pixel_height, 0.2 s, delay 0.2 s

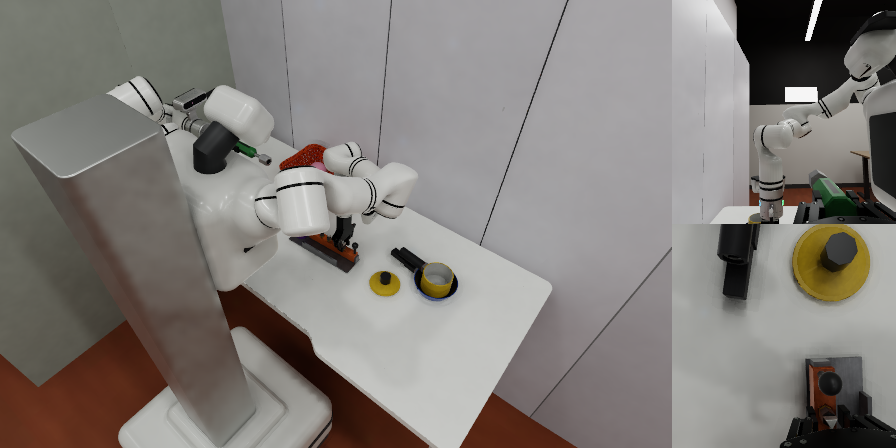R 23 980 867, 0 100 -1, -60 0 -80, 27. L -261 703 982, 78 -11 -61, -62 1 -79, 28. Camera 1027, 0 72 70, 100 0 0

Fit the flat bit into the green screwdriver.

R332238051500500500501 L240146325500500500473
